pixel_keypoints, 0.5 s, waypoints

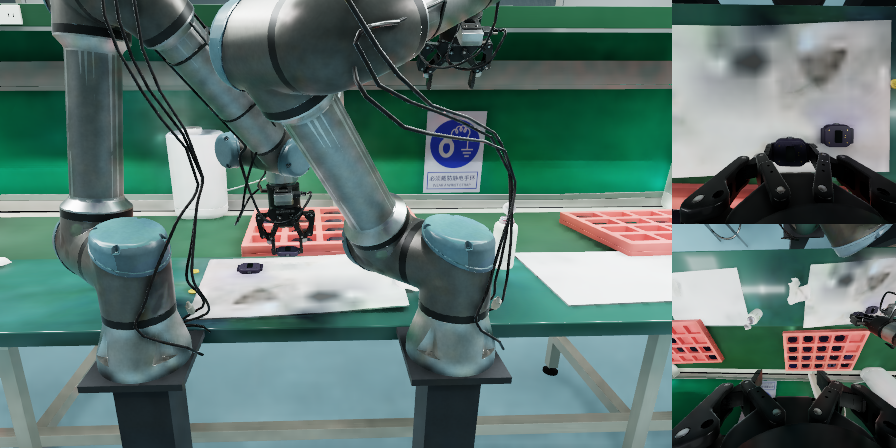R 246 -298 1074, 1 68 74, -100 2 -1, 87. L -118 64 1208, 3 94 33, -100 6 -6, 61. Camera 503, 0 -95 -33

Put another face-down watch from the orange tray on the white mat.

L449490496441561497467557496
